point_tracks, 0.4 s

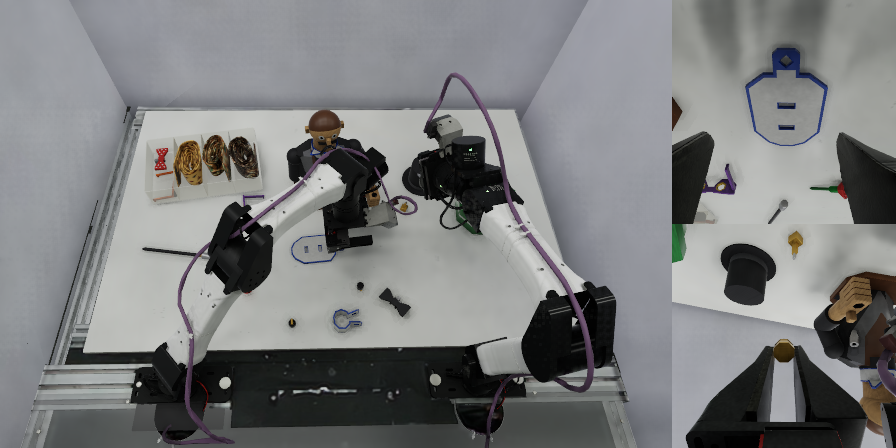R 201 -99 954, -26 -38 89, -93 33 -13, 17. L -10 20 1024, 4 47 88, 12 87 -47, 91. Camera 962, 3 -50 -87
0: (455.1, 196.9, 0.848)
1: (435.1, 176.3, 0.957)
2: (419.9, 181.6, 0.952)
10: (329.0, 206.7, 0.918)
11: (334.5, 253.7, 0.998)
12: (329.0, 212.1, 1.049)

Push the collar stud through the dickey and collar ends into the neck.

0: (455.1, 196.9, 0.848)
1: (431.6, 177.5, 0.956)
2: (423.4, 180.4, 0.953)
10: (328.9, 210.3, 0.923)
11: (331.3, 258.6, 0.999)
12: (326.1, 217.1, 1.054)
